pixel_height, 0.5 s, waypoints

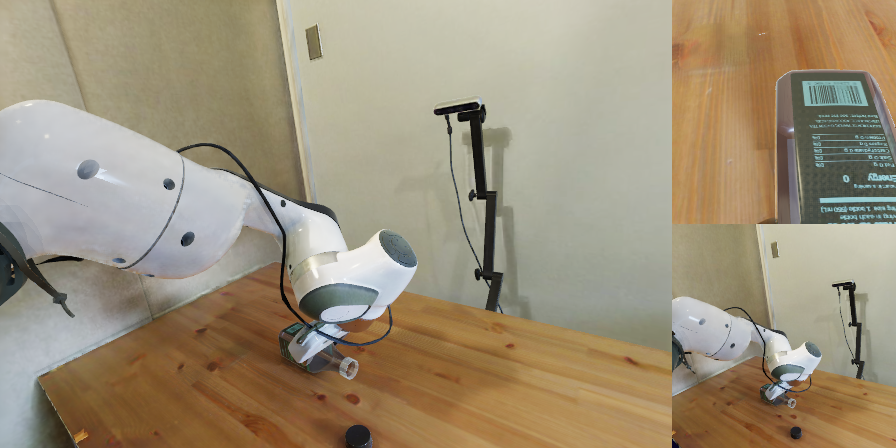R -90 432 602, -47 77 43, 71 4 70, 63. Camera 472, -3 27 96, 99 12 0

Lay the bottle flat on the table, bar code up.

R318344045506496501489
